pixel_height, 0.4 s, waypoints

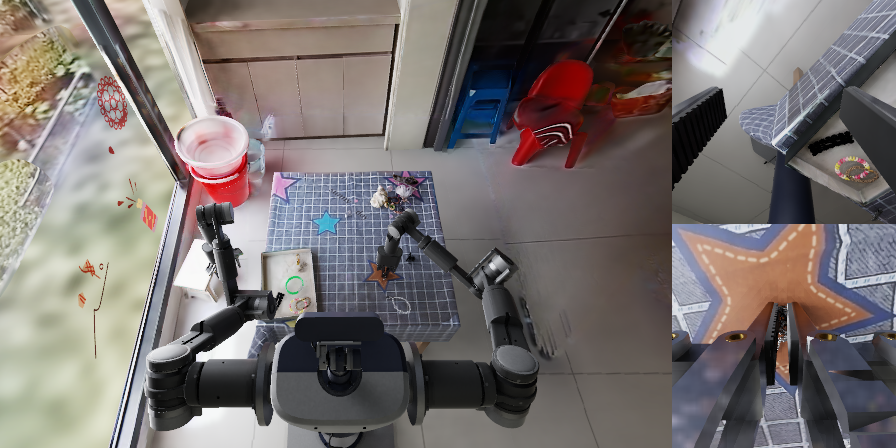R 185 1385 663, -1 100 0, 99 1 -14, 6. L -412 1243 605, 1 100 -9, 75 5 65, 74. Camera 1401, -1 84 55, 100 1 0

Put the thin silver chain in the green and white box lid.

R385273027500500500494 L229272159500500500500
